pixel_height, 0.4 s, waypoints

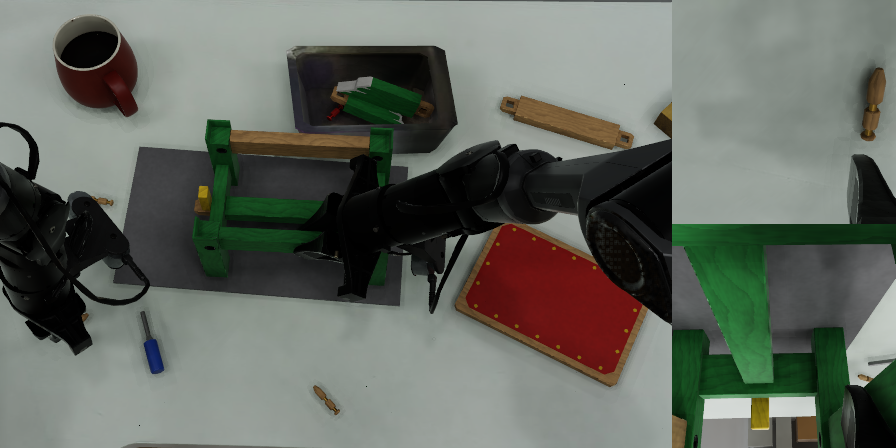R -26 868 360, -68 73 7, -9 1 -100, 14. L -290 910 291, -10 99 -11, 65 -2 -76, 21. Camera 955, 0 92 40, 100 0 0

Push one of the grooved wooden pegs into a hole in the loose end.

R315247082499500499486 L056326031501496500501
